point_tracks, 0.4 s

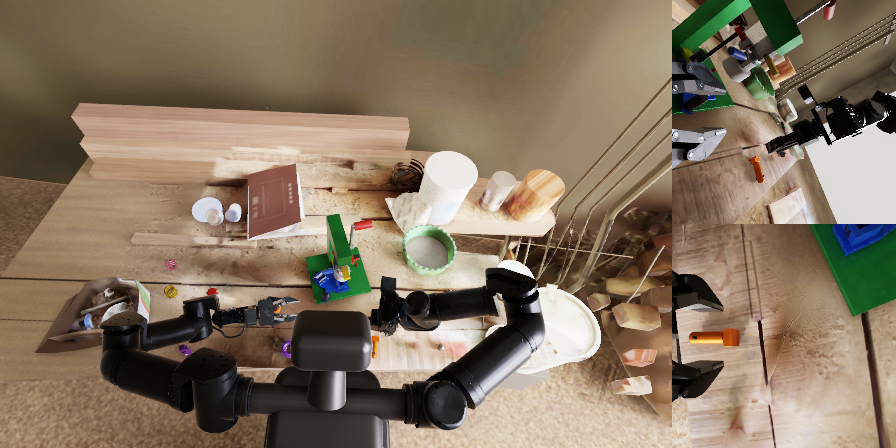R 141 359 1199, -6 56 83, 99 16 -3, 52. L -131 275 1171, 97 -6 25, 9 99 -12, 36. Camera 1276, 2 -56 -83
0: (384.3, 318.7, 1.100)
1: (367.3, 329.0, 1.200)
2: (388.6, 332.8, 1.198)
10: (258.5, 312.5, 1.141)
11: (296.6, 316.8, 1.167)
12: (295.3, 299.4, 1.174)

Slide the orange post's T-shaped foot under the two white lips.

0: (382.5, 322.2, 1.114)
1: (366.6, 332.8, 1.214)
2: (387.6, 336.1, 1.211)
10: (258.6, 312.5, 1.141)
11: (296.6, 316.8, 1.167)
12: (295.3, 299.4, 1.174)
